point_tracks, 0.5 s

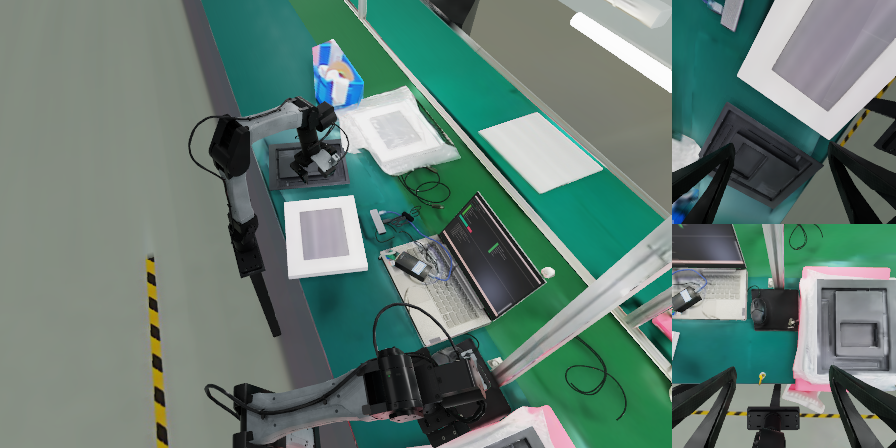R 188 317 710, 44 38 81, 36 76 -55, 98. L -63 -171 1269, 14 62 77, -73 59 -34, 98. Camera 1075, -1 -59 -81
0: (421.1, 394.4, 0.612)
1: (422.4, 365.0, 0.742)
2: (454.9, 429.2, 0.677)
10: (309.9, 143.6, 1.176)
11: (303.4, 182.0, 1.248)
12: (330.2, 162.5, 1.289)

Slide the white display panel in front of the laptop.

10: (314.0, 151.4, 1.224)
11: (300.6, 183.4, 1.306)
12: (332.4, 172.6, 1.333)
